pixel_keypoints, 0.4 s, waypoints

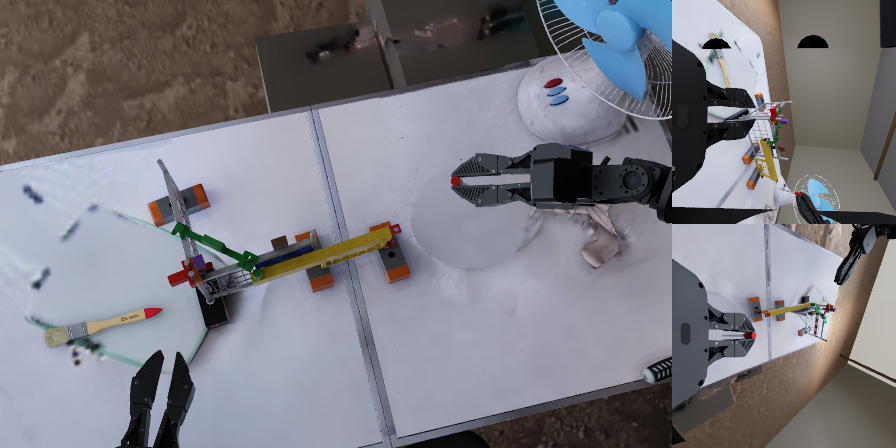R 179 -59 976, -68 -1 73, 0 -100 -1, 13. L -227 189 952, 7 -83 55, 100 9 -1, 21. Camera 1112, 0 -34 -94

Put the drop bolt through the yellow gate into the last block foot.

R676480452589468436594447440 L315841500351710500318706500
